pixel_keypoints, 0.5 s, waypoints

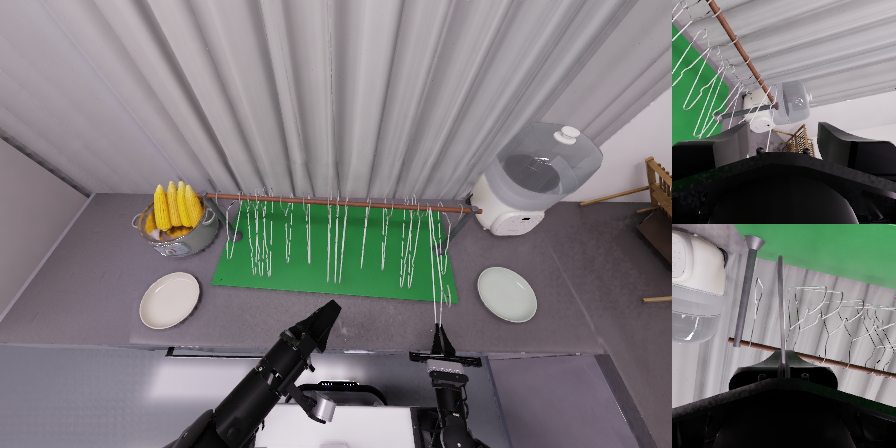R 275 281 614, 11 -79 60, -97 4 23, 2. L -16 154 399, 63 -56 54, 30 -46 -83, 60. Camera 865, 0 -53 -85

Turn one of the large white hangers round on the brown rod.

R605727524599658562594657556 L443721520501624524487636526
